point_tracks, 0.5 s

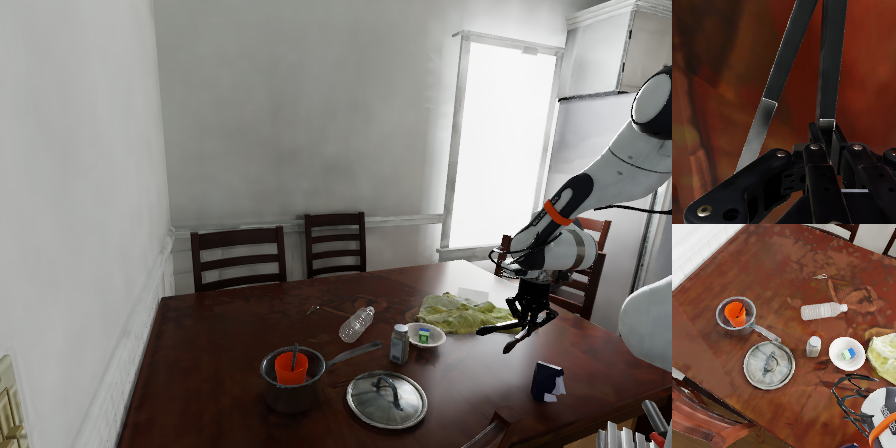R 539 303 959, -2 97 25, 65 20 -73, 11. Camera 601, 3 -97 -22
0: (533.5, 292.2, 0.929)
1: (520.9, 328.8, 0.970)
2: (532.5, 333.5, 0.948)

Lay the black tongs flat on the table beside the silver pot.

0: (535.8, 290.9, 0.918)
1: (524.9, 329.6, 0.952)
2: (532.6, 332.6, 0.937)
